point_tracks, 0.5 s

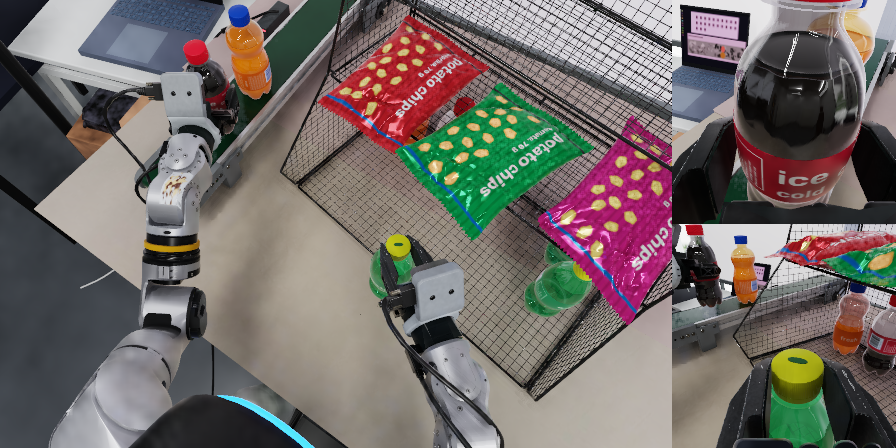R 75 28 542, -30 -82 49, 95 -27 14, 29. L -188 -200 664, 3 -81 59, 100 1 -3, 61. Camera 684, 0 -44 -90
0: (438.5, 339.9, 0.483)
1: (378.5, 252.7, 0.539)
2: (416.1, 241.5, 0.545)
10: (193.1, 146.9, 0.594)
11: (237.3, 90.2, 0.663)
12: (183.9, 90.0, 0.665)

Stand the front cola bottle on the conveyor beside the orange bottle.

0: (428.4, 321.5, 0.493)
1: (372.2, 238.6, 0.548)
2: (386.6, 232.7, 0.552)
10: (190.6, 147.2, 0.605)
11: (218.9, 91.9, 0.676)
12: (192.9, 92.1, 0.677)
